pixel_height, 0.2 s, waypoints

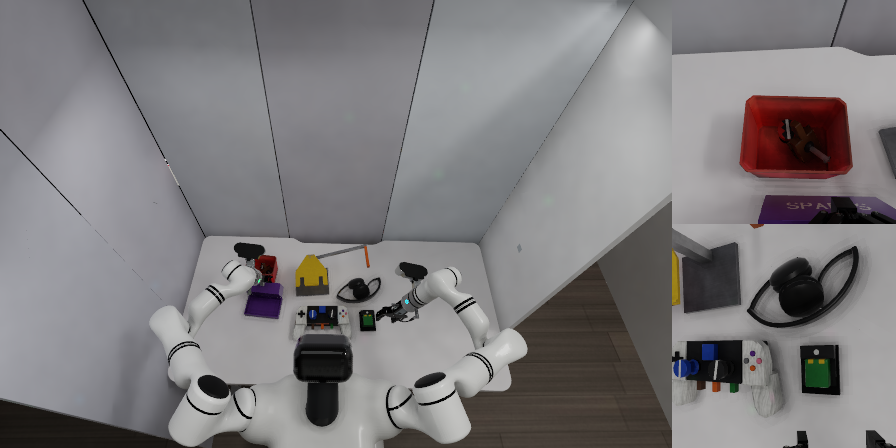R 188 1182 439, -37 93 0, 93 37 1, 52. L -250 1221 601, 5 91 41, 99 -1 -11, 0. Camera 1337, 1 82 57, 100 -1 0

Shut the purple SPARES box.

R387318155500500500499 L262285114498500501501
